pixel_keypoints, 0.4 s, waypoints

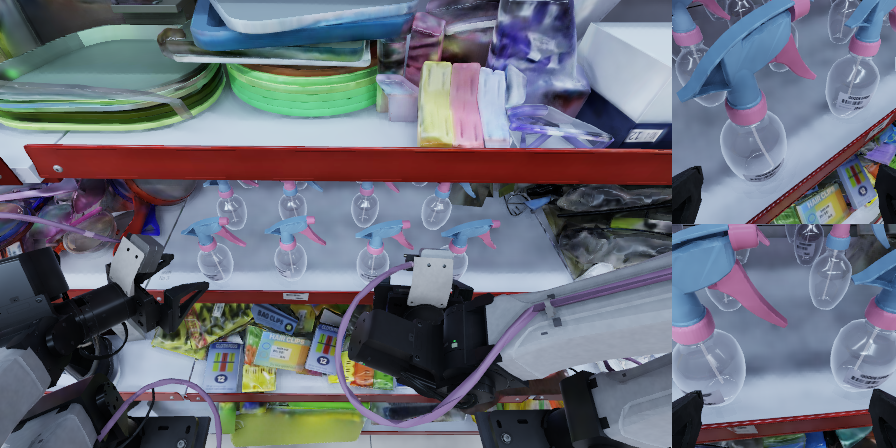R 132 93 527, 10 -44 89, 99 5 -9, 88. L -251 81 521, 55 -29 78, 80 44 -40, 89. Camera 558, 1 -68 -74

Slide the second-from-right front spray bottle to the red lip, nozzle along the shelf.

R641655474575581474643574494 L266628500370600498328549502
